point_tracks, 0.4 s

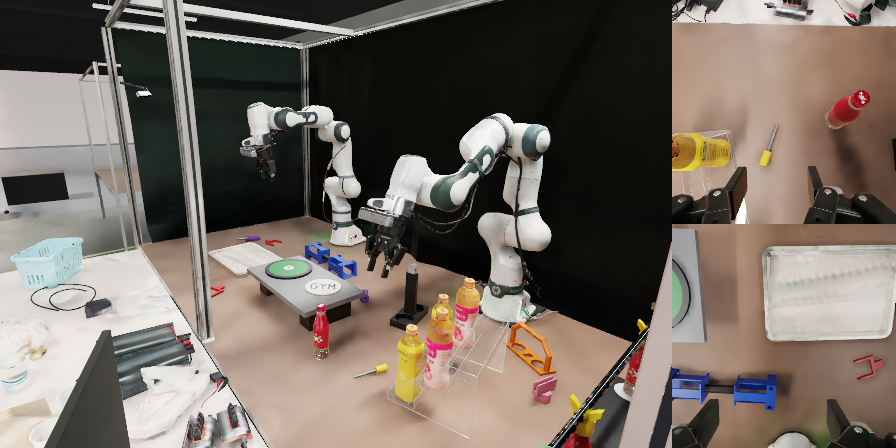R -328 -214 1825, 10 91 39, -61 -25 75, 87. L 122 139 1105, -29 96 5, -63 -23 74, 54. Camera 755, 0 -96 -28
0: (264.0, 155.5, 1.778)
1: (273.8, 181.7, 1.785)
2: (263.1, 178.1, 1.866)
10: (389.8, 232.3, 1.099)
11: (368.9, 267.3, 1.133)
12: (386.7, 275.5, 1.078)

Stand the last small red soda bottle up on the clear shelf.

0: (264.0, 155.5, 1.779)
1: (273.8, 181.7, 1.785)
2: (263.1, 178.1, 1.866)
10: (366.3, 232.3, 1.128)
11: (346.3, 266.8, 1.158)
12: (363.1, 274.4, 1.103)
